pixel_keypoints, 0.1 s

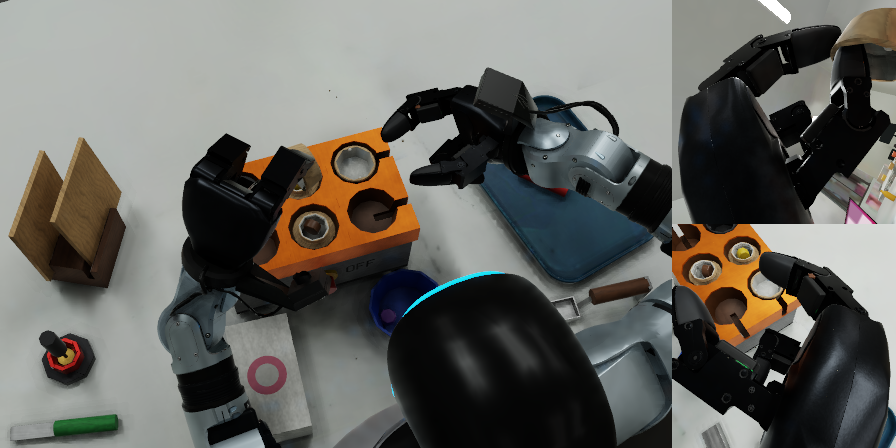R 71 -74 871, -87 49 1, -39 -72 57, 54, tips 10 53 134, 9 114 134, -36 41 63. L -35 -64 788, 49 -73 47, -31 36 88, 2, tips 7 -85 125, 7 -89 125, -41 -45 60. Camera 950, 0 -43 -90

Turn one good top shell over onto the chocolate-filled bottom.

R622301470542430454501338439t500500500i500500500 L394540500461404498465393503t500500500i500499500
